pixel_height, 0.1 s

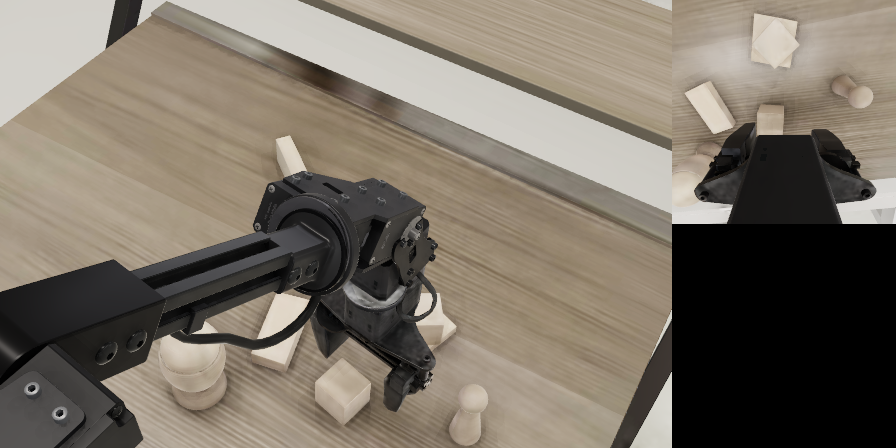R 21 530 298, -2 100 -1, 76 1 -65, 51. Camera 601, 0 78 62, 100 0 0

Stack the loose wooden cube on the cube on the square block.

R345364062500505501501
